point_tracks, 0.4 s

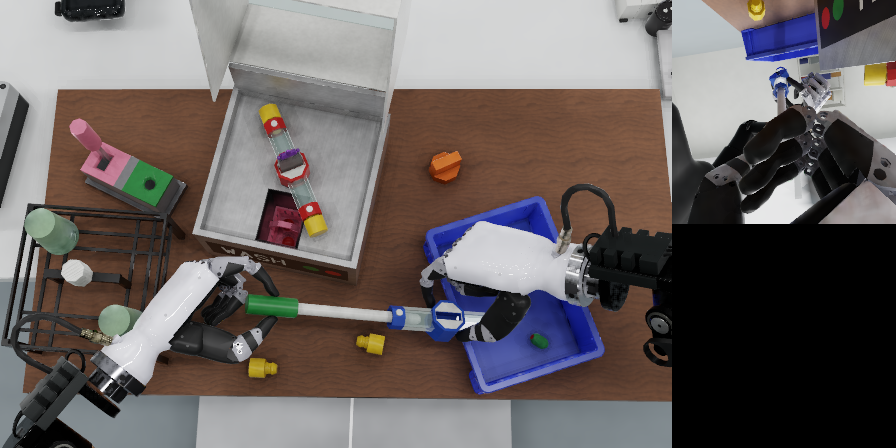R 119 103 831, -58 71 41, -69 -69 22, 35, tips -56 110 186, -63 170 204, -63 120 151, -83 124 141, -103 129 132. L -64 83 787, 100 6 5, 5 -99 12, 18, tips 36 117 188, 39 173 198, 43 127 147, 64 131 139, 85 135 132. Camera 976, -3 -26 -96
0: (522.1, 242.1, 0.782)
1: (465.2, 338.6, 0.825)
2: (428.0, 301.5, 0.837)
3: (-0.056, 0.110, 0.186)
4: (-0.063, 0.170, 0.204)
5: (-0.063, 0.120, 0.151)
6: (-0.083, 0.124, 0.141)
7: (-0.103, 0.129, 0.132)
10: (153.9, 299.7, 0.781)
11: (274.1, 287.5, 0.789)
12: (271.8, 324.7, 0.784)
13: (0.036, 0.117, 0.188)
14: (0.039, 0.173, 0.198)
15: (0.043, 0.127, 0.147)
16: (0.064, 0.131, 0.139)
17: (0.085, 0.135, 0.132)

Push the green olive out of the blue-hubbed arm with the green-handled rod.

0: (521.9, 242.0, 0.782)
1: (453.0, 326.6, 0.828)
2: (439.6, 313.3, 0.833)
10: (104.0, 296.4, 0.770)
11: (225.7, 292.8, 0.778)
12: (224.4, 312.8, 0.776)
14: (0.039, 0.172, 0.198)
